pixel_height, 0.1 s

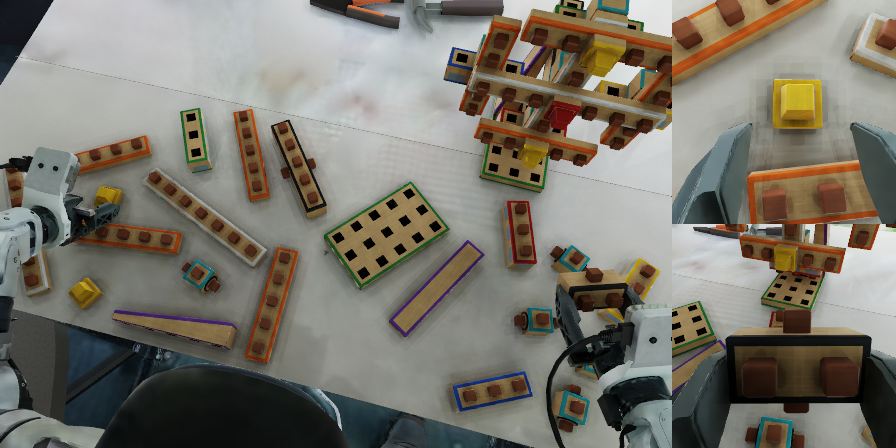R 288 544 141, -7 31 95, 100 0 7, 63. L -348 651 298, 16 77 62, 97 -1 -25, 55. Camera 687, 0 92 38, 100 0 0

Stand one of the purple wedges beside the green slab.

R592292143500500500459 L101198073516509493501
